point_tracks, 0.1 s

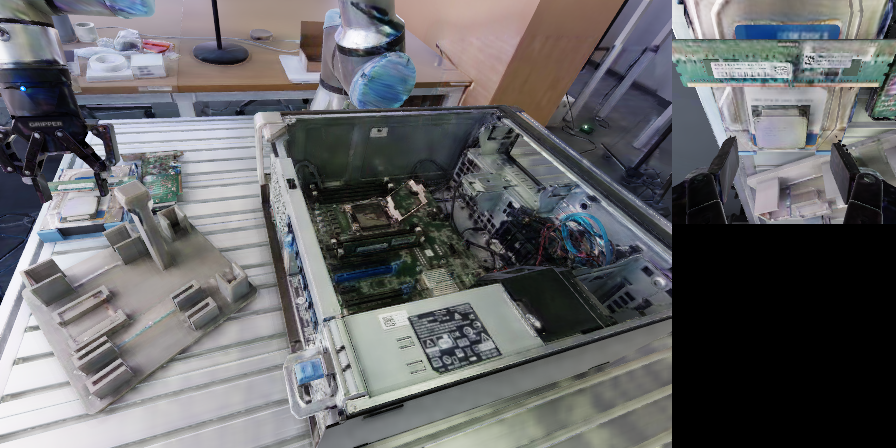R -390 -45 484, 0 91 41, 95 -13 28, 70. Camera 418, 12 -69 -72
0: (45.6, 109.4, 0.434)
1: (39.4, 197.3, 0.471)
2: (109.9, 191.0, 0.497)

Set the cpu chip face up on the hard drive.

0: (35.5, 92.4, 0.417)
1: (24.4, 185.6, 0.452)
2: (108.2, 178.9, 0.481)
